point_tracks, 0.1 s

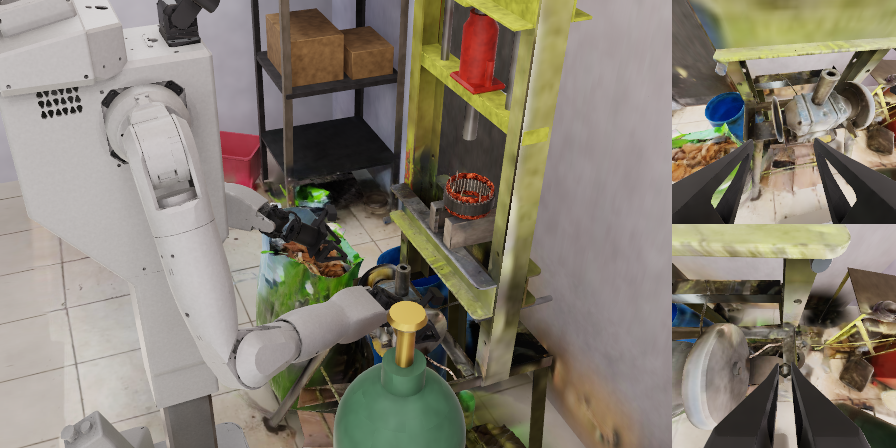R 244 280 1952, 70 44 56, 34 49 -80, 14. L 11 68 2130, 82 35 45, 21 56 -80, 71. Base. Camera 2160, 0 -83 -56
0: (402.6, 318.3, 1.885)
1: (430.9, 332.2, 1.966)
2: (437.0, 340.4, 1.939)
10: (302.9, 234.0, 2.076)
11: (343.7, 258.8, 2.094)
12: (336.6, 239.4, 2.166)
base: (0.000, 0.000, 0.000)

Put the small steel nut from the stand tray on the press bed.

0: (397.1, 302.8, 1.880)
1: (426.8, 317.0, 1.958)
2: (430.6, 321.6, 1.942)
10: (302.9, 234.0, 2.076)
11: (343.7, 258.9, 2.093)
12: (336.5, 239.3, 2.167)
